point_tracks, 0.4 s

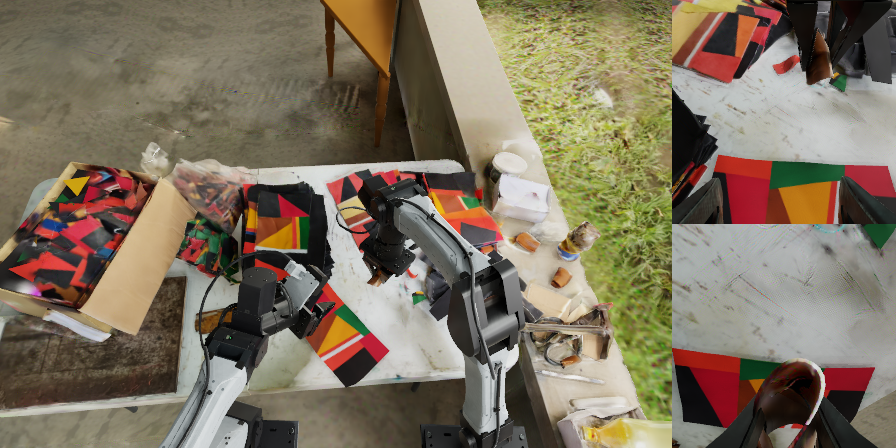R 97 111 947, -8 65 75, 74 54 -39, 24. L -33 146 873, 63 -17 75, 69 57 -45, 57. Camera 970, 0 -56 -83
0: (390.3, 240.6, 0.856)
1: (372.7, 268.9, 0.956)
2: (388.5, 280.7, 0.939)
10: (275.3, 316.1, 0.782)
11: (332.4, 308.9, 0.855)
12: (306.8, 284.4, 0.890)

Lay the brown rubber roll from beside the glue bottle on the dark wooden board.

0: (378.7, 245.7, 0.831)
1: (362.0, 273.9, 0.930)
2: (374.0, 286.2, 0.913)
10: (281.9, 316.9, 0.789)
11: (340.9, 309.5, 0.853)
12: (317.6, 282.5, 0.887)
